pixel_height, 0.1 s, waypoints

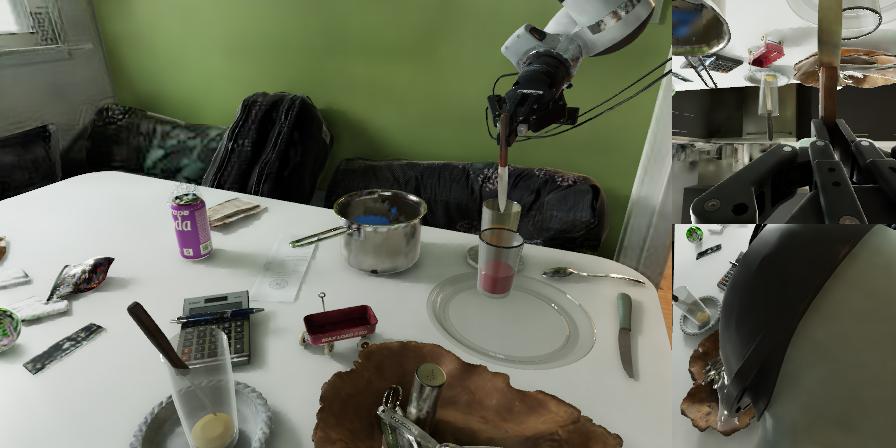R 270 186 700, -57 50 -64, 75 0 -66, 12. Camera 428, -1 43 90, 100 3 0

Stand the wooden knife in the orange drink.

R500166192500497499488
